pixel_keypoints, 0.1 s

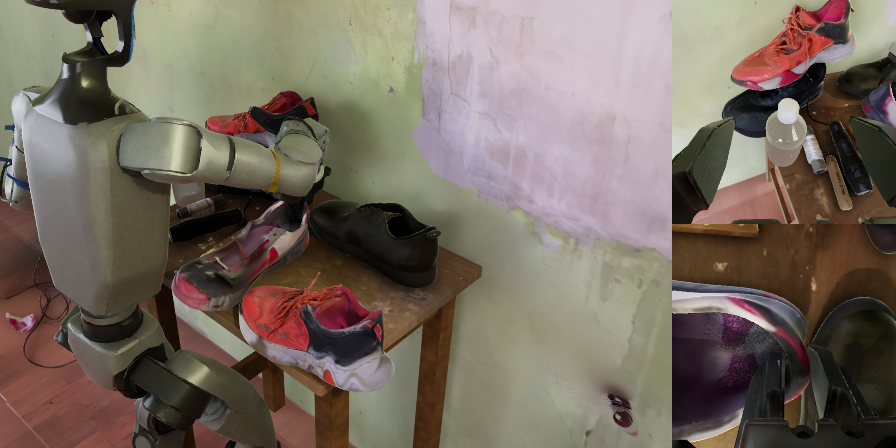R -66 -28 1343, -14 67 73, 60 -53 60, 17. L -380 -208 1380, 87 2 49, 44 42 -79, 82. Camera 785, 0 -84 -54

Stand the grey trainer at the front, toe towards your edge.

R470404502459480506466471498 L232325500305348500293323500
